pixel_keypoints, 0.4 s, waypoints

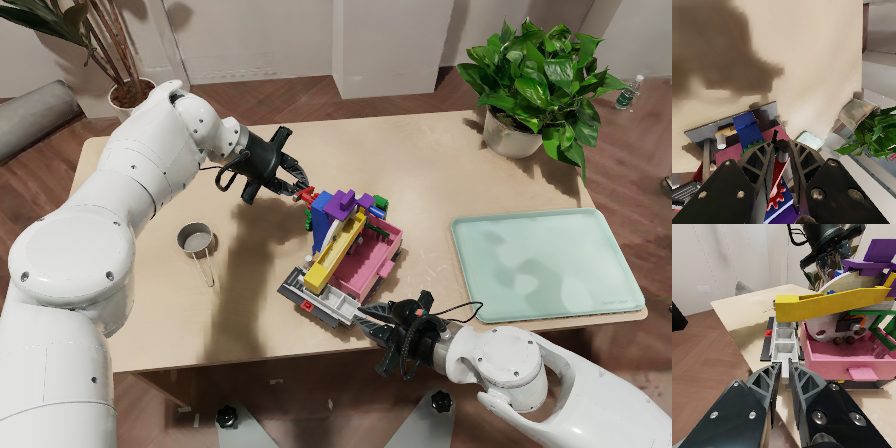R 47 155 725, -72 -13 68, 55 -70 45, 8. L -64 -71 825, 65 33 68, 48 -87 -4, 13. Camera 816, 0 -53 -85

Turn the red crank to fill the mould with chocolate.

R590672500525646503531631498 L416407503468440502463454502
